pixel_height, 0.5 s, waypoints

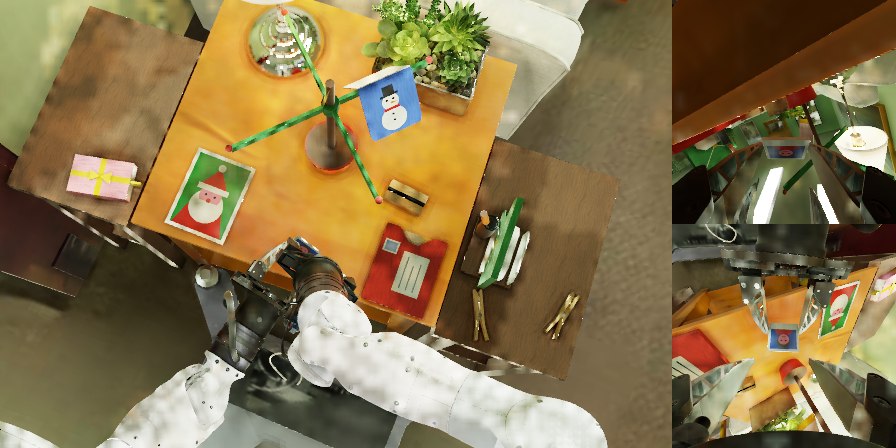R -34 1209 222, -11 83 55, -79 -40 46, 81. L -72 1276 227, 54 2 84, -77 -39 51, 53. Camera 1336, 0 98 22, 100 0 0

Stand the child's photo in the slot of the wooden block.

R310251124498506500499 L296257059500500500459
